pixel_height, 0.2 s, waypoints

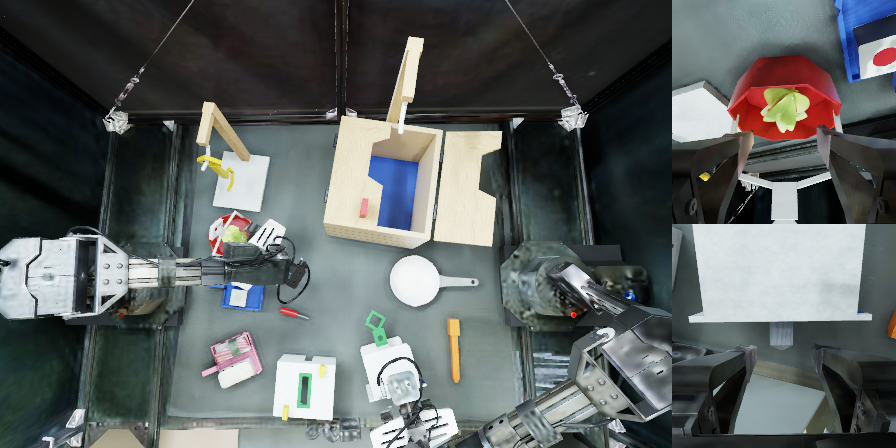R 124 777 -242, -3 99 15, 97 -1 26, 42. L -229 800 99, -52 80 30, -50 0 -87, 47. Camera 881, -2 98 17, 100 2 0

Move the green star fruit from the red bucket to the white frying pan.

R402407103501500500501 L237240057500500498510
